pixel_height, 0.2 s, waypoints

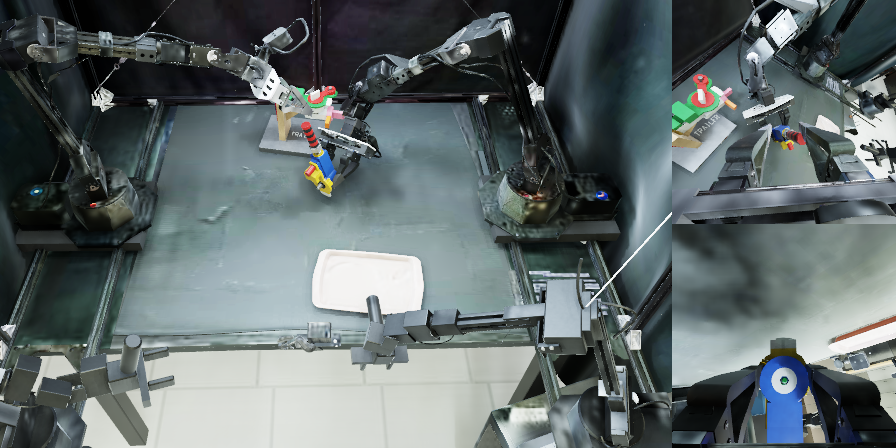R -12 950 953, -39 63 -68, 76 -20 -62, 39. L -69 774 986, 81 59 8, 36 -38 -85, 41. Camera 1017, 0 76 65, 100 0 0

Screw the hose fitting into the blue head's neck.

R329176066500500500461 L301103246491502519501
